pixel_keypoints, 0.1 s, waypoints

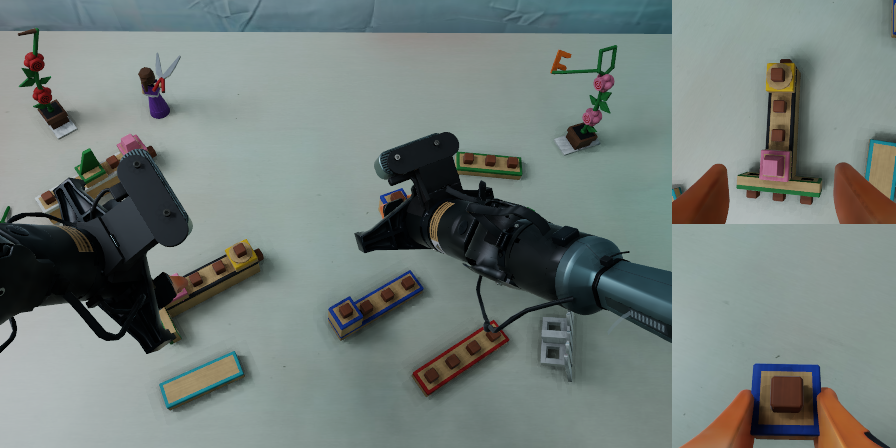R 79 -18 701, -30 -16 94, 92 -32 23, 31. L -171 36 552, 23 5 97, 55 82 -17, 53. Camera 706, 2 -48 -88

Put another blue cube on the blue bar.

R624559479559533482572522473 L240561500344606500303506500
